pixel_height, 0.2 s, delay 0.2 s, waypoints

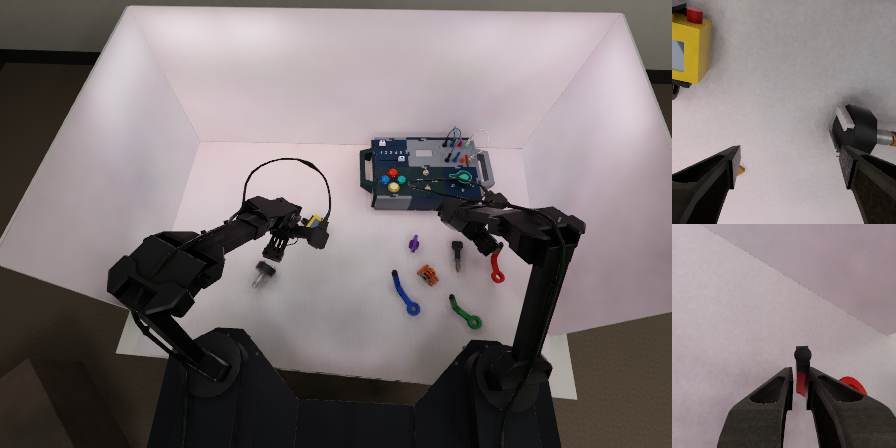R 422 853 314, 75 59 -31, 9 -55 -83, 7. L -151 827 324, -18 98 2, -31 -3 -95, 68. Camera 922, -1 91 42, 100 1 0

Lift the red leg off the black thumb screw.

R493249049513512490493 L269251100507421488501
